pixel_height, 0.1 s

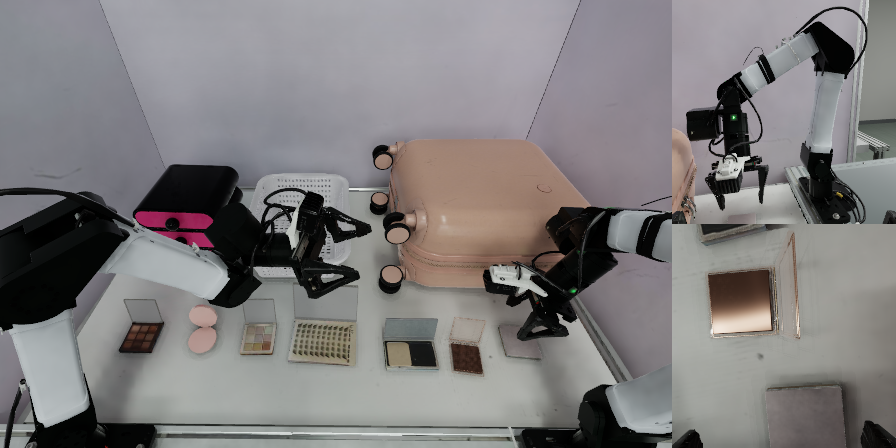R 352 579 375, -38 92 -3, 18 11 98, 78. L 33 376 361, 94 -24 -24, -24 0 -97, 91. Camera 682, 0 67 75, 100 0 0

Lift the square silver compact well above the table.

R531321093507497496511 L364249310501500499501
